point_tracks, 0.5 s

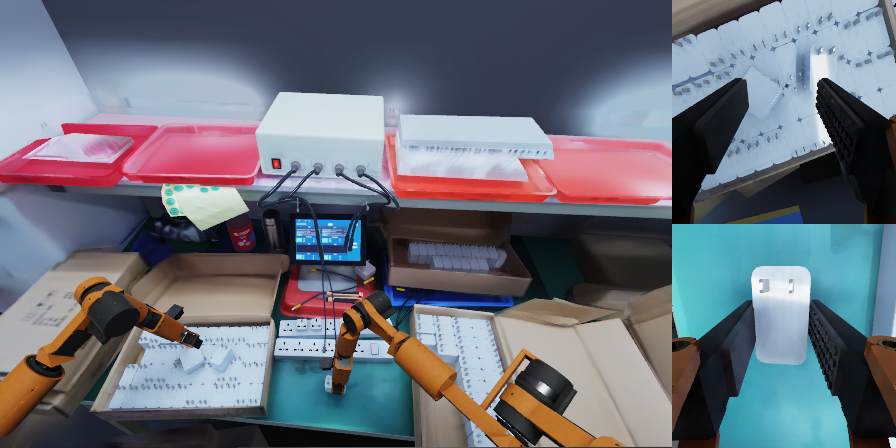R 2 435 876, -10 73 68, 10 -67 73, 32. L -367 290 798, 10 55 83, 94 23 -26, 46. Base. Camera 961, 0 -73 -68
0: (341.5, 364.1, 0.794)
1: (335.6, 393.0, 0.857)
2: (337.5, 373.2, 0.895)
10: (162.6, 326.7, 0.698)
11: (200.1, 344.6, 0.789)
12: (178.4, 335.9, 0.807)
base: (0.000, 0.000, 0.000)

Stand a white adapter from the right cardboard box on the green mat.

0: (341.5, 364.1, 0.794)
1: (335.3, 396.9, 0.850)
2: (337.8, 369.6, 0.902)
10: (162.7, 326.6, 0.699)
11: (200.4, 344.7, 0.789)
12: (178.0, 335.8, 0.807)
